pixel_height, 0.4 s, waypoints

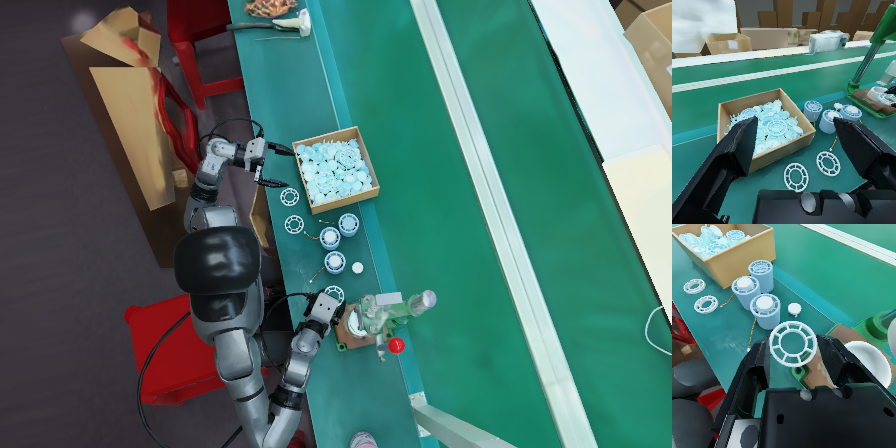R -6 1105 138, 37 56 74, 89 0 -45, 51. L -118 1020 448, 96 25 -14, -15 0 -99, 80. Camera 1196, 0 96 28, 100 0 0

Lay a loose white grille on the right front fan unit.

R334272083496500503489 L288169176
